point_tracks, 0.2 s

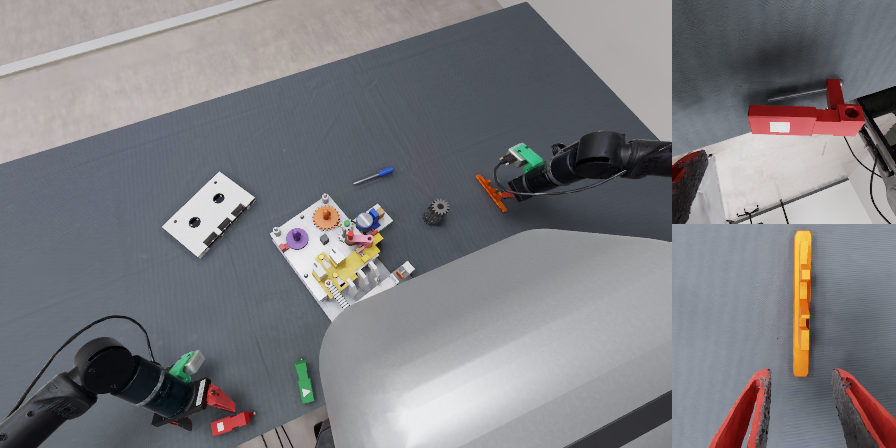R 422 -77 786, -11 15 98, 89 -42 16, 30. L -235 359 609, 45 66 60, 89 -42 -20, 98. Camera 773, 0 -38 -93
0: (548.6, 177.4, 0.668)
1: (502.9, 196.3, 0.782)
2: (519.6, 187.8, 0.790)
10: (160.4, 393.9, 0.537)
11: (235.9, 407.0, 0.597)
12: (184.8, 425.9, 0.621)

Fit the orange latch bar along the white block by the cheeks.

0: (549.6, 177.5, 0.669)
1: (503.8, 196.4, 0.782)
2: (520.8, 187.9, 0.791)
10: (160.4, 394.0, 0.537)
11: (236.1, 407.0, 0.597)
12: (184.6, 426.0, 0.621)
